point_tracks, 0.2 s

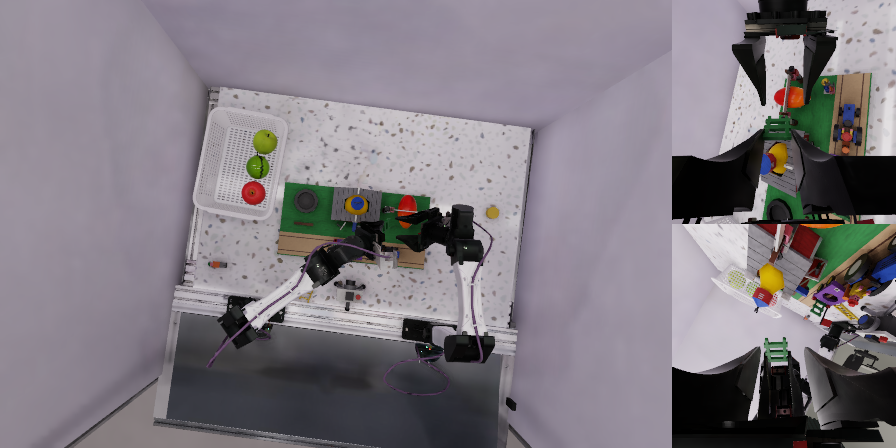R 194 11 1218, -67 -26 69, 8 91 41, 56. L 132 16 1195, 83 -31 46, 9 89 45, 35. Camera 1429, -1 -4 -100
0: (435.6, 239.2, 1.135)
1: (401.4, 215.9, 1.203)
2: (401.7, 239.1, 1.234)
10: (347.7, 243.3, 1.140)
11: (381.9, 237.9, 1.207)
12: (381.3, 221.1, 1.183)

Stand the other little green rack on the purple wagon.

0: (439.9, 241.8, 1.114)
1: (404.2, 217.8, 1.178)
2: (404.6, 240.8, 1.212)
10: (347.5, 243.5, 1.143)
11: (381.4, 236.7, 1.209)
12: (380.9, 223.1, 1.189)
